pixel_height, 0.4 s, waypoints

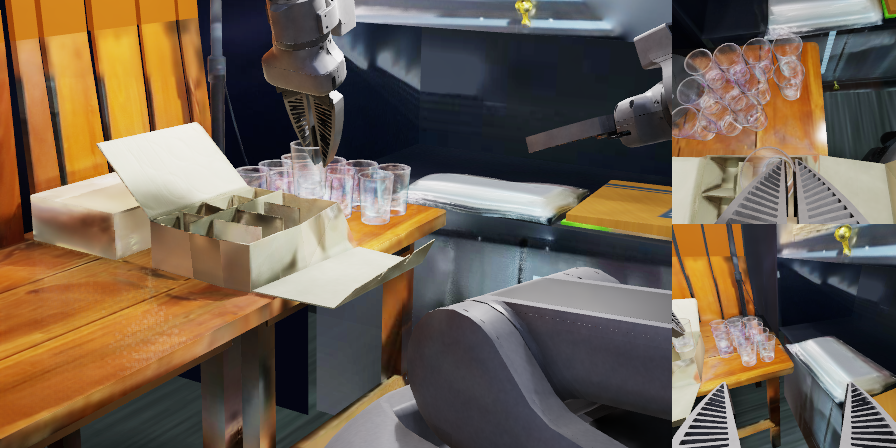R 303 288 1366, -57 37 73, 79 0 61, 119. L -16 316 1382, 14 92 36, 83 9 -55, 7. Camera 448, 0 29 96, 100 -1 0

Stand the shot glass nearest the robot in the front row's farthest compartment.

L313152135502499499496
